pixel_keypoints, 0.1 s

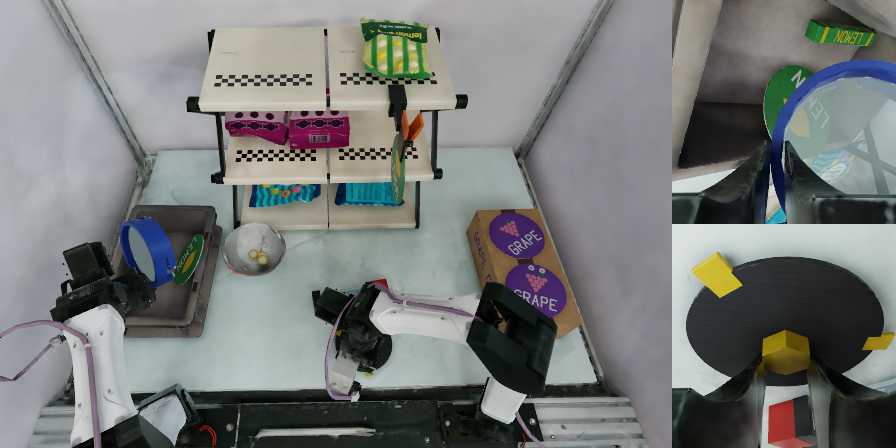R 65 258 922, -2 57 82, -93 -32 20, 30. L -388 134 843, -25 13 96, -42 -91 1, 9. Camera 925, 1 -56 -83

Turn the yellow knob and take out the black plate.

R535642499535676502527671496 L300583499296585484300598484
